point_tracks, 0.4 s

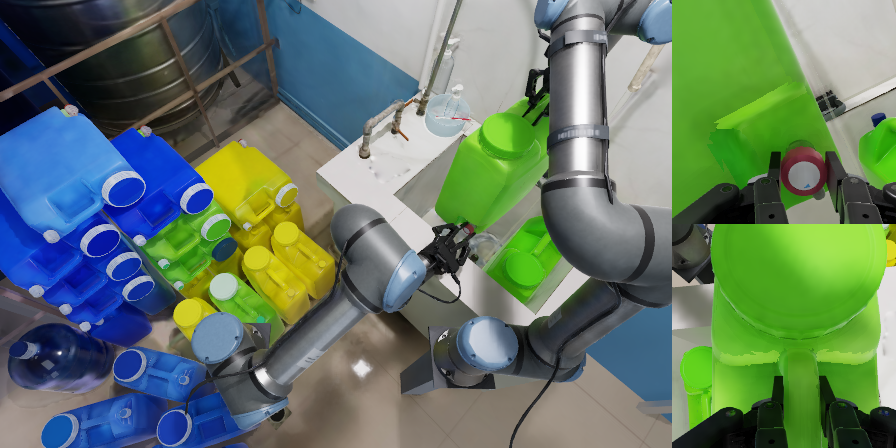R 456 -248 874, -31 64 70, -62 -70 37, 23. L 383 18 1095, 78 -56 27, 57 82 4, 32. Camera 1082, -1 -47 -89
0: (570.8, 69.1, 0.790)
1: (540.0, 122.9, 0.866)
2: (524.8, 111.8, 0.882)
10: (438.3, 254.0, 1.062)
11: (472.5, 237.5, 1.096)
12: (462.5, 222.7, 1.094)

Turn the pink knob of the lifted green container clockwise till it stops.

0: (570.7, 69.0, 0.790)
1: (535.8, 119.8, 0.871)
2: (528.8, 114.6, 0.878)
10: (438.1, 254.2, 1.062)
11: (467.0, 232.5, 1.103)
12: (467.6, 228.2, 1.087)
